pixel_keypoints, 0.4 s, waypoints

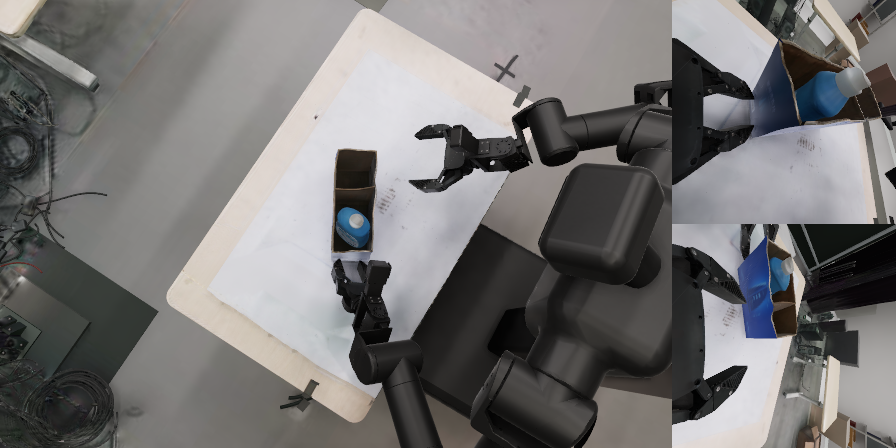R 168 -156 1342, -81 0 59, 15 -97 20, 108. L 33 102 1410, -19 -50 84, 96 11 28, 51. Camera 1442, 1 -20 -98

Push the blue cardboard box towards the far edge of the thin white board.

R618396500568440500574364500 L518573507523534506498528508
